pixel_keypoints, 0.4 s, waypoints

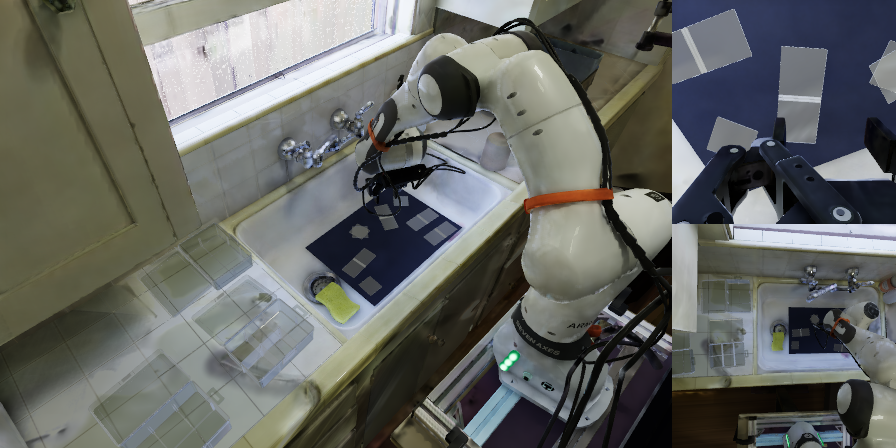R 159 -84 1367, 2 65 76, -94 26 -21, 61. Camera 868, 0 -69 -73

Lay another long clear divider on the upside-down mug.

R552432536562468532536477533
